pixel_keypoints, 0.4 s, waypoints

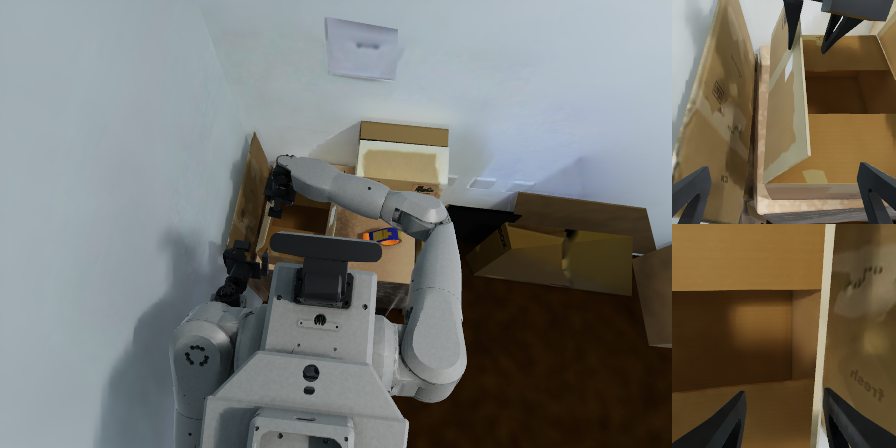R -199 -77 1293, -21 43 88, -97 -22 -13, 47. L -263 81 1171, 13 -59 80, 99 15 -5, 89. Camera 1402, 1 -37 -93

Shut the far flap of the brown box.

R469460542476485541454478540 L405578500
